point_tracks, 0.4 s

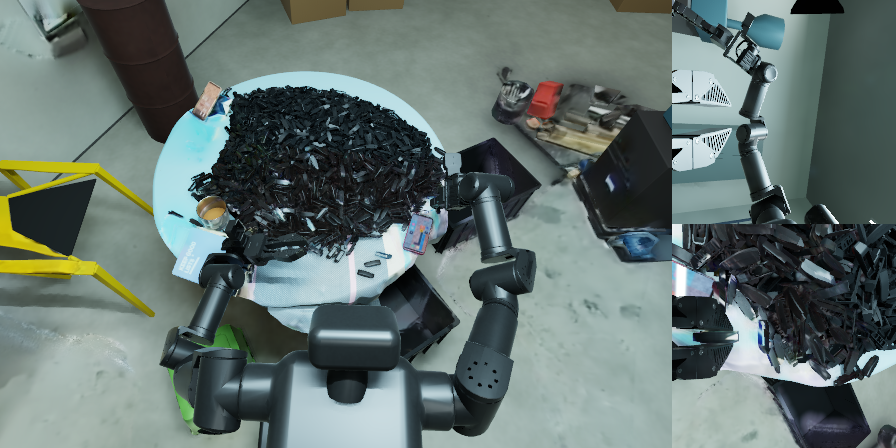R 358 -67 1362, -2 12 99, 100 1 2, 15. L -94 64 1095, 91 -8 -40, -18 79 -59, 25. Camera 1174, 2 -53 -85
0: (449.2, 198.2, 1.243)
1: (433.7, 204.6, 1.362)
2: (443.6, 204.7, 1.362)
10: (266.2, 249.4, 1.142)
11: (300.5, 253.6, 1.082)
12: (304.2, 240.3, 1.108)

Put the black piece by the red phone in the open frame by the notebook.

0: (438.4, 189.5, 1.230)
1: (422.9, 195.0, 1.348)
2: (428.5, 194.3, 1.350)
10: (266.1, 249.3, 1.142)
11: (300.4, 253.7, 1.082)
12: (304.2, 240.2, 1.108)
